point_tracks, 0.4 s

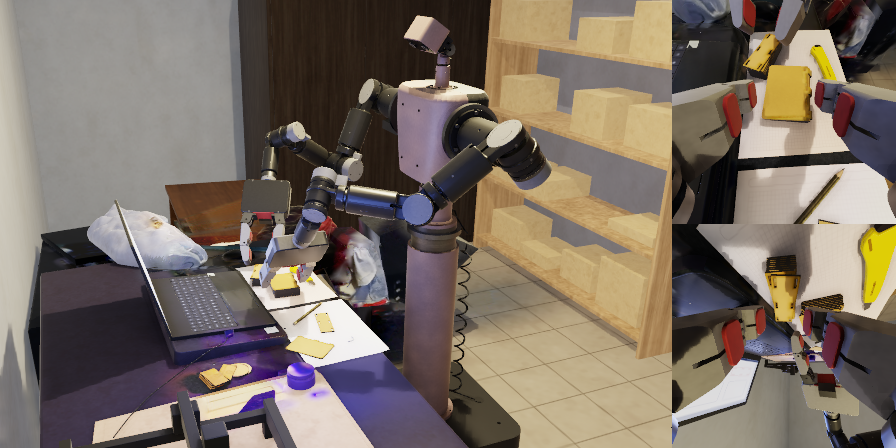R -227 109 2027, -6 91 -42, 100 2 -9, 62. L -152 156 1947, -25 44 86, 94 -8 32, 92. Camera 859, 0 -94 -34
0: (263.5, 224.1, 2.077)
1: (245.9, 260.5, 2.031)
2: (273.0, 261.1, 2.023)
10: (290.8, 262.5, 1.843)
11: (301.4, 276.8, 1.964)
12: (263.4, 281.1, 1.929)

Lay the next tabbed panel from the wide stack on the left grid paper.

0: (263.5, 224.1, 2.077)
1: (243.5, 260.4, 2.032)
2: (275.4, 261.2, 2.022)
10: (290.6, 262.7, 1.843)
11: (297.7, 277.4, 1.961)
12: (267.4, 280.7, 1.933)
